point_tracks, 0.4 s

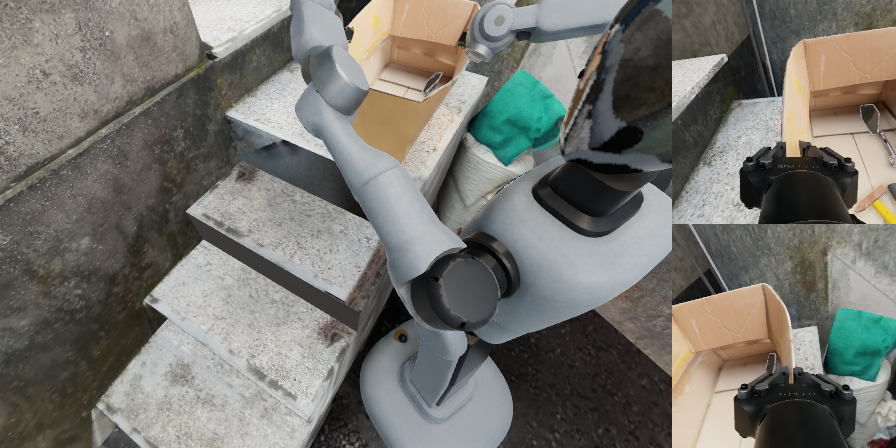R 391 -501 940, 23 -31 92, 86 51 -4, 6. L 36 -577 1001, 30 -30 91, 88 45 -14, 20. Camera 988, -1 -57 -82
0: (477.2, 43.7, 0.829)
1: (466.1, 50.0, 0.940)
2: (473.9, 54.3, 0.939)
10: (336.1, 28.8, 0.893)
11: (353.3, 40.7, 0.999)
12: (341.9, 35.9, 1.004)

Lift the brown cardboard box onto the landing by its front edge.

0: (478.4, 48.8, 0.835)
1: (469.8, 54.3, 0.945)
2: (475.7, 57.8, 0.944)
10: (340.3, 29.2, 0.907)
11: (355.7, 39.2, 1.012)
12: (350.2, 36.7, 1.015)
